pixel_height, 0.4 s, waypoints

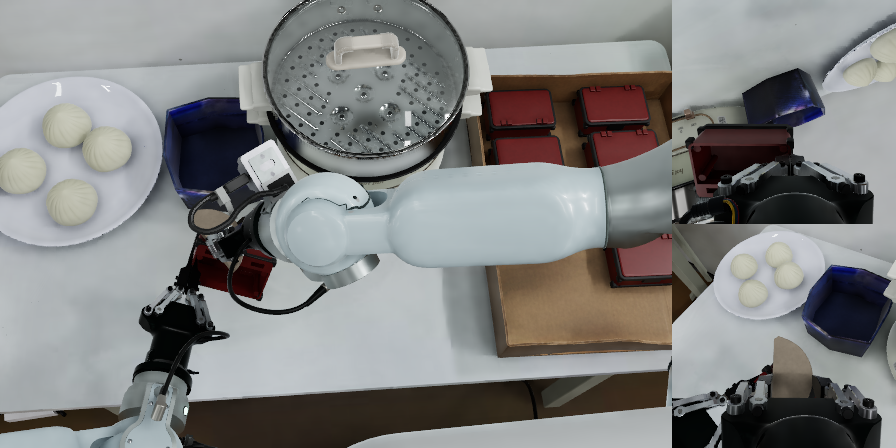R -142 883 362, -46 84 30, 77 20 61, 45. L -191 930 343, 7 31 95, -94 -30 17, 3. Camera 1094, 0 92 39, 100 0 0

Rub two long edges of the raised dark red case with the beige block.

R272249187499500499455 L191259164500499501497
